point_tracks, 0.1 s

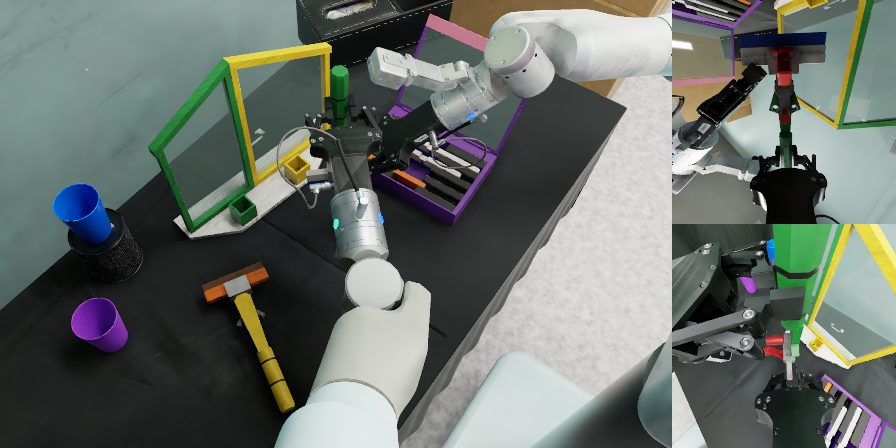R 44 -96 857, -74 42 52, -11 -84 52, 19. L 5 -149 738, -13 -89 44, -99 11 -6, 22. Camera 840, 0 -52 -86
0: (431.8, 118.3, 0.794)
1: (367.0, 170.1, 0.847)
2: (363.4, 149.9, 0.867)
10: (353.5, 188.4, 0.685)
11: (324.1, 109.8, 0.737)
12: (356.2, 106.6, 0.739)

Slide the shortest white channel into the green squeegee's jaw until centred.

0: (431.6, 119.2, 0.795)
1: (367.3, 171.7, 0.847)
2: (363.5, 150.6, 0.868)
10: (353.5, 188.4, 0.685)
11: (332.5, 108.9, 0.737)
12: (347.8, 107.4, 0.739)
